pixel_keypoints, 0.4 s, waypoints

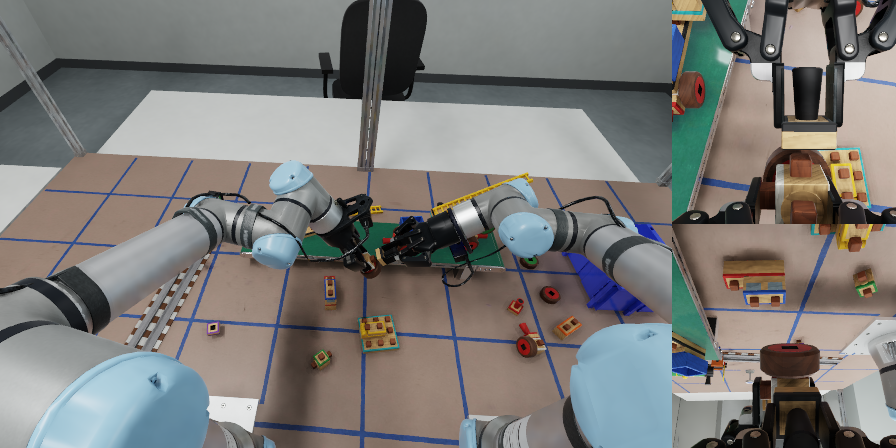R 121 70 813, -85 41 32, 8 71 -70, 31. L 69 87 838, 52 58 63, 7 71 -70, 43. Camera 897, 1 -67 -74

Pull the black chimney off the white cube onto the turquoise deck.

R603511497553537485555546511 L503512499529559517528549483
